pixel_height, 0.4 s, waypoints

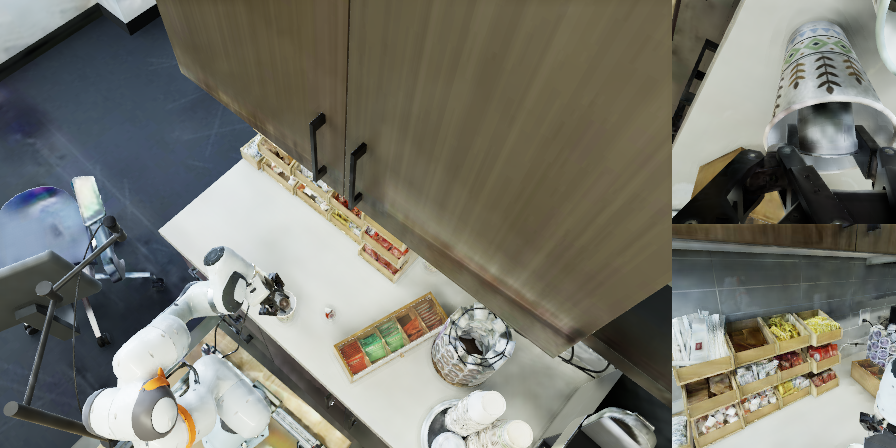R -162 1613 552, 47 87 -10, 19 1 98, 44. Camera 1722, 0 89 46, 100 0 0

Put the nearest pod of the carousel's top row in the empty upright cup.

R284304104501499499460
